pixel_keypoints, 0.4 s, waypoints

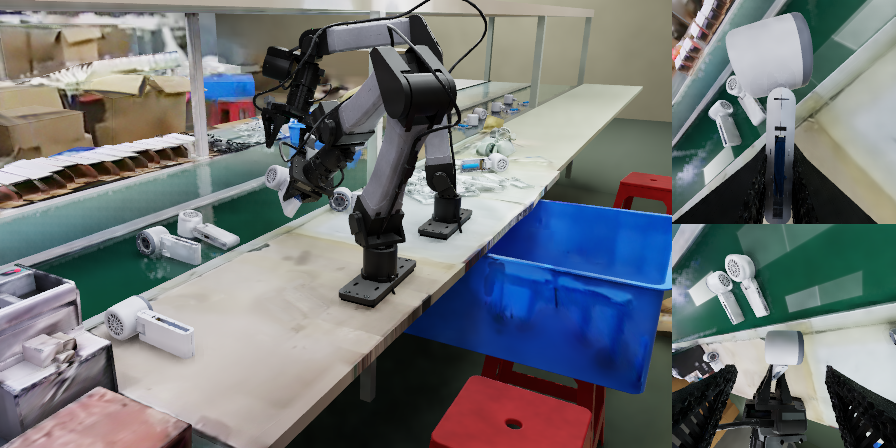R -115 -173 1341, -29 96 4, 70 18 69, 93. L -98 -55 1273, -60 52 61, 80 37 47, 20. Camera 460, 0 -95 -33

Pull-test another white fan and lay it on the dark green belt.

R464313498429378495469398499 L486409501458457500450453506
